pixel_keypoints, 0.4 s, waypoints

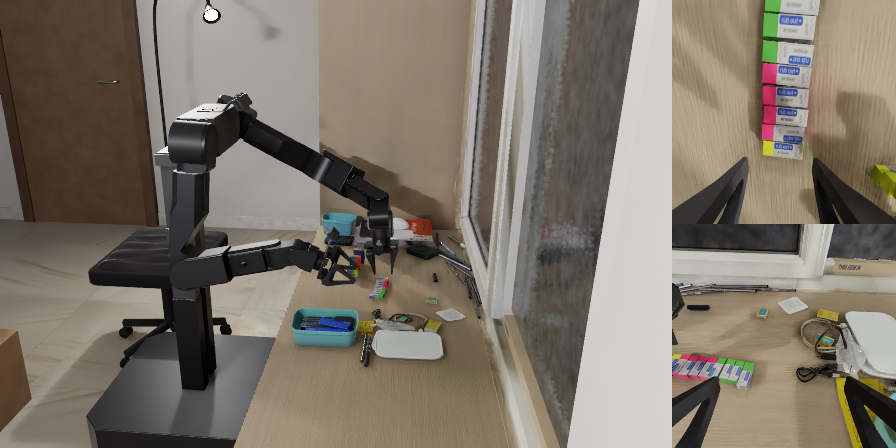R 45 138 1688, 94 35 2, -9 31 -95, 99. L 148 146 1875, 7 98 16, -98 4 19, 50. Camera 813, 0 -94 -34

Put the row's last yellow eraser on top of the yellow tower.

L545522503537578503556578502
